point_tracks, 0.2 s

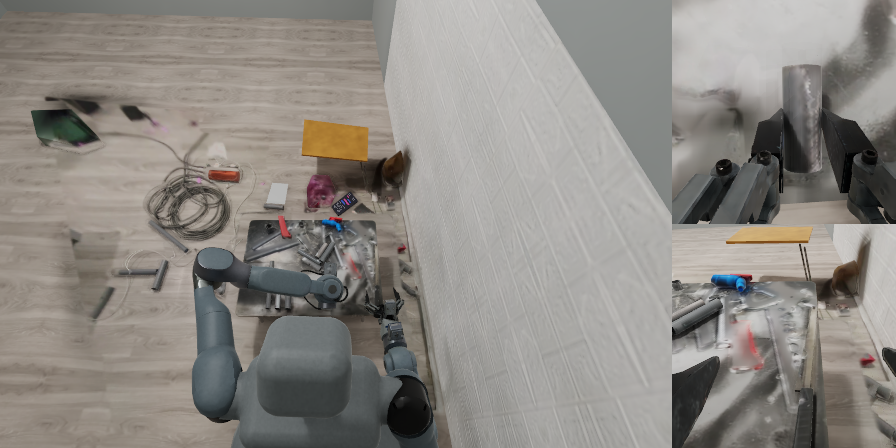R 165 245 1352, -12 -65 75, 99 -9 8, 101. L -21 264 1417, 1 20 98, 100 5 -2, 24. Camera 1403, 1 -51 -86
0: (387.1, 316.0, 1.261)
1: (363.9, 291.0, 1.347)
2: (395.7, 287.5, 1.356)
10: (330.1, 290.3, 1.299)
11: (336.3, 291.2, 1.416)
12: (325.2, 290.6, 1.417)

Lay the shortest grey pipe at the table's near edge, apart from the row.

10: (337.8, 297.7, 1.299)
11: (341.5, 298.0, 1.417)
12: (333.2, 298.1, 1.417)
